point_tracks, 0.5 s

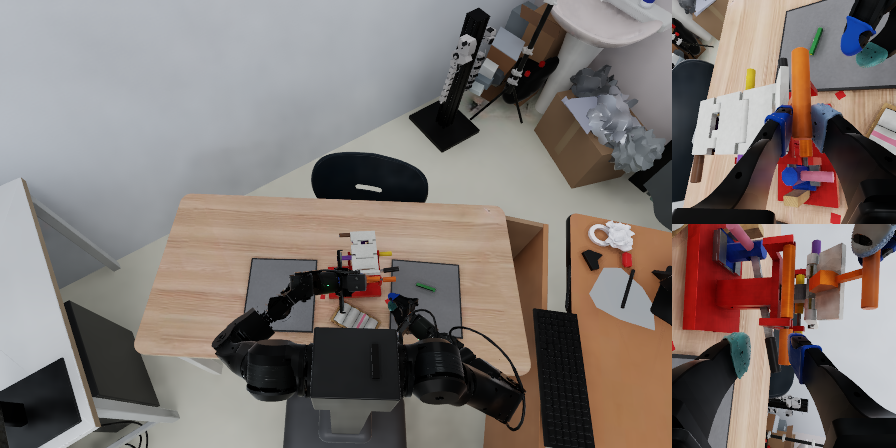R 159 223 1138, -63 -54 56, -7 -68 -73, 24. L 69 153 1099, 80 1 61, 4 100 -7, 12. Camera 1246, -2 -47 -88
0: (423.1, 331.0, 1.071)
1: (391.3, 306.1, 1.155)
2: (391.8, 297.8, 1.122)
10: (325.9, 283.1, 1.026)
11: (361.4, 285.4, 1.098)
12: (360.8, 273.6, 1.100)

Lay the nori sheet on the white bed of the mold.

0: (424.8, 334.5, 1.064)
1: (391.0, 311.4, 1.146)
2: (391.0, 303.0, 1.113)
10: (325.8, 283.1, 1.026)
11: (361.3, 283.1, 1.098)
12: (360.9, 275.8, 1.100)
